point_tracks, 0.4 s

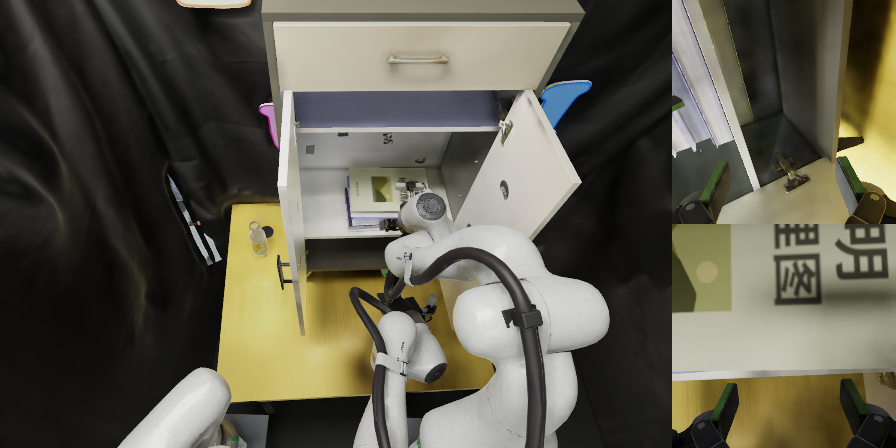R 205 13 1271, -4 15 99, 100 -2 5, 91. L 141 177 1252, -30 -54 79, -8 83 54, 91. Camera 1443, 3 -54 -84
0: (410.2, 222.0, 1.153)
1: (384.1, 228.5, 1.269)
2: (419.2, 227.7, 1.274)
10: (398.0, 309.2, 1.158)
11: (379.3, 295.0, 1.282)
12: (384.3, 267.7, 1.222)

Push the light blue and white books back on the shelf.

0: (409.4, 217.2, 1.165)
1: (383.6, 224.0, 1.281)
2: (418.5, 223.2, 1.286)
10: (398.0, 309.3, 1.158)
11: (379.3, 295.0, 1.282)
12: (384.4, 267.7, 1.222)
